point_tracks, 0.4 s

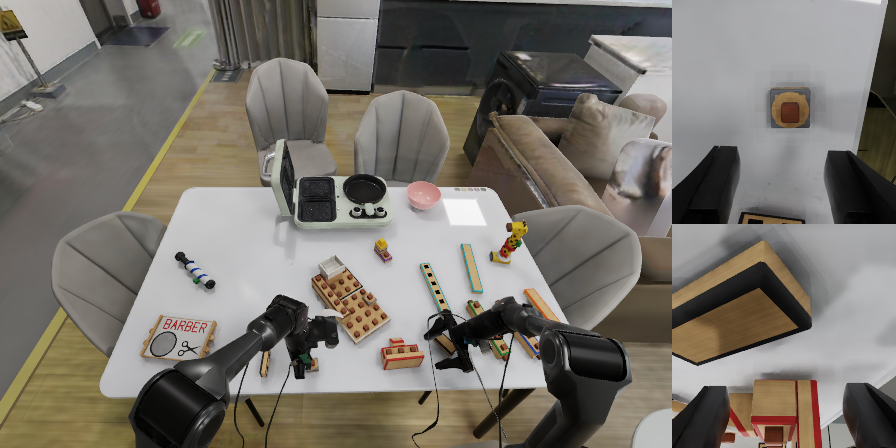R 258 329 855, -63 58 52, 12 73 -67, 59. L -77 313 797, 7 65 75, 8 75 -66, 44. Camera 875, 2 -69 -73
0: (474.2, 331.7, 0.793)
1: (430.4, 335.9, 0.882)
2: (440.1, 366.1, 0.828)
10: (296.3, 332.8, 0.707)
11: (304.6, 366.3, 0.777)
12: (304.1, 339.9, 0.818)

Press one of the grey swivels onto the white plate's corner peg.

0: (474.1, 331.8, 0.793)
1: (430.4, 336.0, 0.882)
2: (440.1, 366.1, 0.829)
10: (298.8, 334.6, 0.711)
11: (309.5, 369.1, 0.777)
12: (307.7, 343.0, 0.821)
